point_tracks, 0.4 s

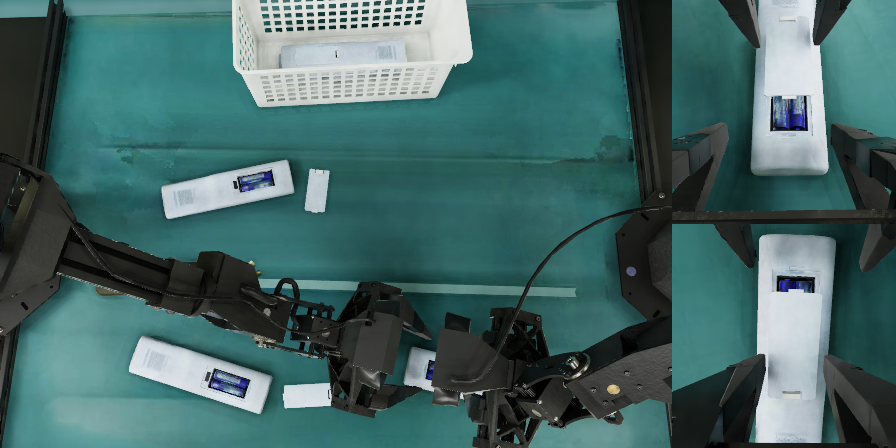R 162 185 729, -32 20 93, 20 -94 27, 27. L 100 170 747, 83 33 45, -23 94 -25, 55. Camera 809, 0 -26 -96
0: (532.9, 382.0, 0.618)
1: (468.2, 397.8, 0.723)
2: (473.8, 358.4, 0.735)
10: (336.2, 338.7, 0.694)
11: (411.0, 392.8, 0.738)
12: (423.2, 332.1, 0.757)

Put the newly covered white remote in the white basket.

0: (525.8, 380.7, 0.627)
1: (463.6, 393.7, 0.733)
2: (468.4, 360.0, 0.744)
10: (340.6, 342.9, 0.708)
11: (413.5, 396.2, 0.753)
12: (425.7, 335.6, 0.772)
